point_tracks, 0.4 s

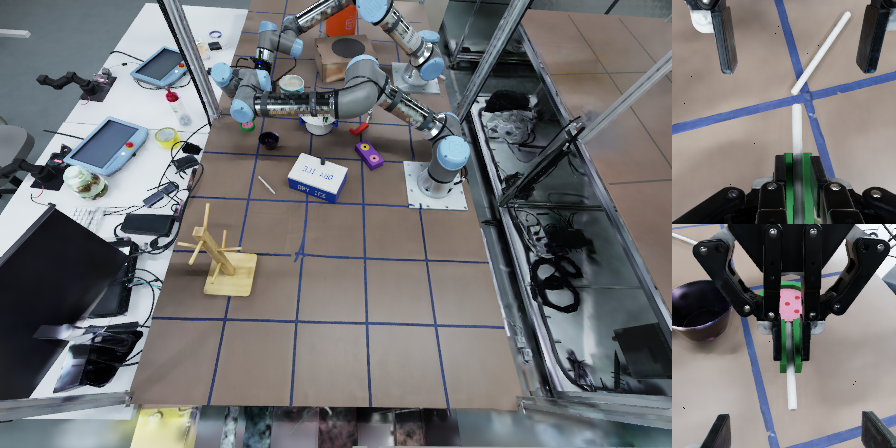R -365 -570 1339, -22 93 29, -96 -26 8, 88. L -384 -507 1312, 6 7 100, 96 26 -8, 20. Camera 1014, 5 -47 -88
0: (261.9, 74.5, 1.304)
1: (268.9, 104.8, 1.335)
2: (247.3, 99.7, 1.343)
10: (242.3, 100.4, 1.192)
11: (256.4, 114.6, 1.310)
12: (248.3, 112.6, 1.313)

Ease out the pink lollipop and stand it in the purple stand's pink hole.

0: (262.0, 74.8, 1.304)
1: (268.5, 104.9, 1.334)
2: (247.8, 100.0, 1.343)
10: (242.2, 100.3, 1.192)
11: (254.4, 114.0, 1.311)
12: (250.3, 113.0, 1.313)
